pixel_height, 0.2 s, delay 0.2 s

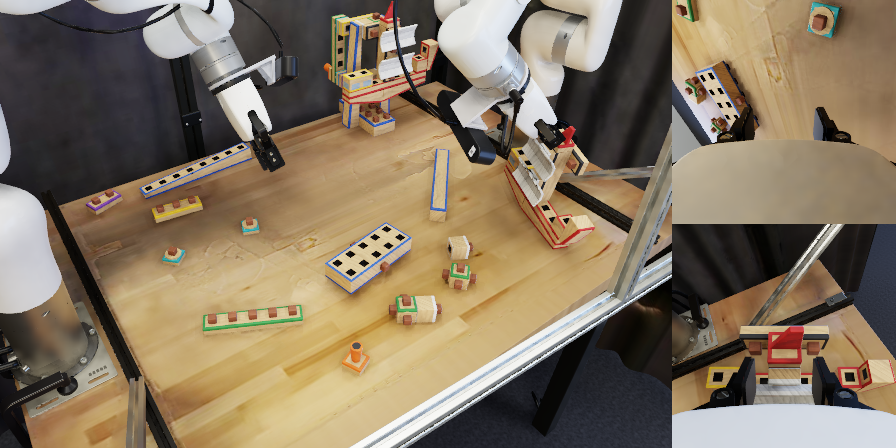R 371 489 842, 66 70 26, 22 15 -96, 44. L -116 570 861, 44 83 -35, -30 50 81, 56. Camera 700, 0 64 77, 100 0 0

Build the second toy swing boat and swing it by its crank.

R548132211500500500502 L247199073546518549501
